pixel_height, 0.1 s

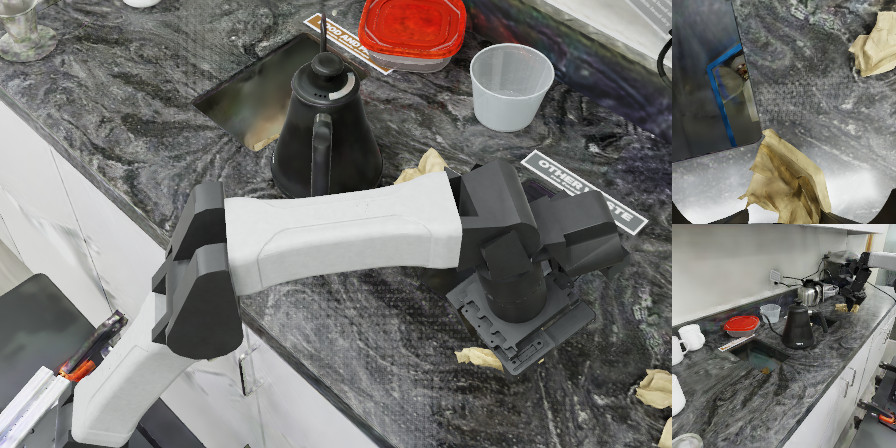R 164 765 449, 29 94 20, 53 2 -85, 59. Camera 841, 0 78 63, 100 0 0

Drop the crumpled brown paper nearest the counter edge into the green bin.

R489346089500502498496
